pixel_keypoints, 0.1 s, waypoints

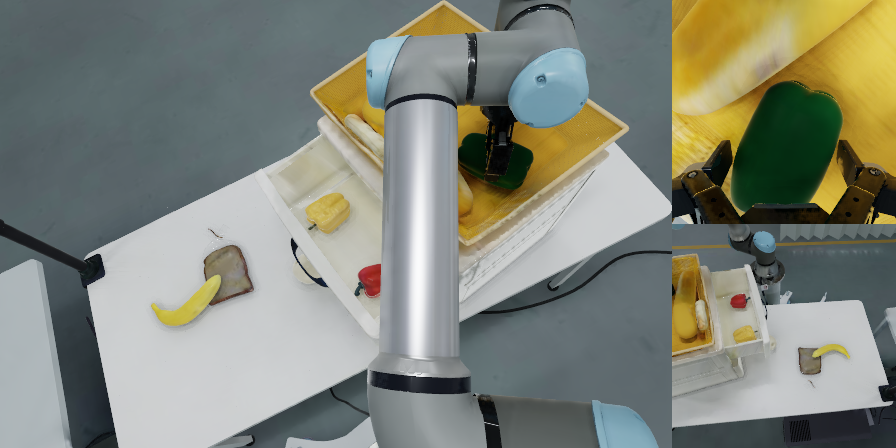R 258 -109 744, 12 54 83, 20 -83 52, 88. Camera 1053, -15 -39 -91

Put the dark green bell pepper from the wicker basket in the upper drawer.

R667325509652430522654384494
